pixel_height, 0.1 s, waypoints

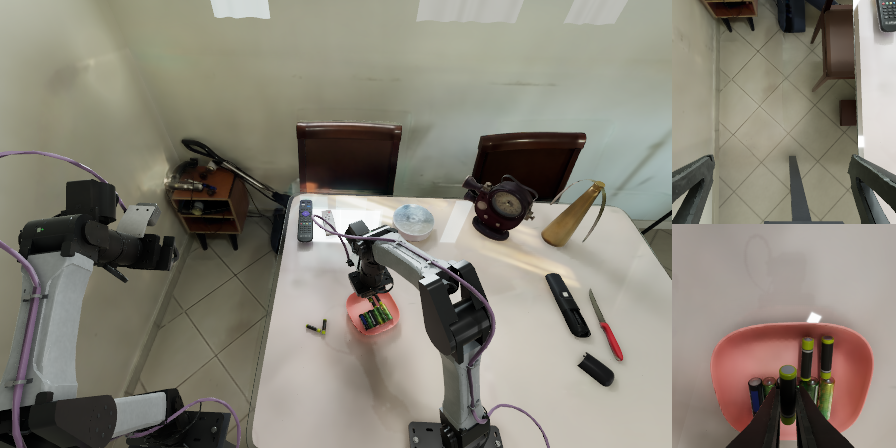R 92 820 440, 0 100 1, 92 0 38, 10. L -389 580 402, 1 88 48, 100 2 -5, 90. Camera 885, 0 76 64, 100 0 0

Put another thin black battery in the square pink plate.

R368295057499502500495 L153255305
